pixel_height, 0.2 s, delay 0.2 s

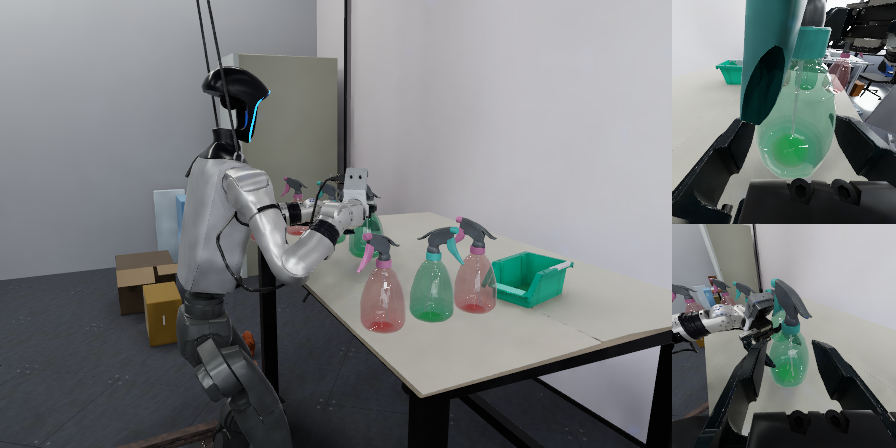R 60 228 1202, 20 11 97, 98 0 -20, 51. L 72 302 1268, 56 14 -82, -82 -5 -57, 78. Camera 409, 0 22 98, 100 0 0

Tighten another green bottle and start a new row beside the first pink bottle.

R366205177499501500501 L365225120499501496460
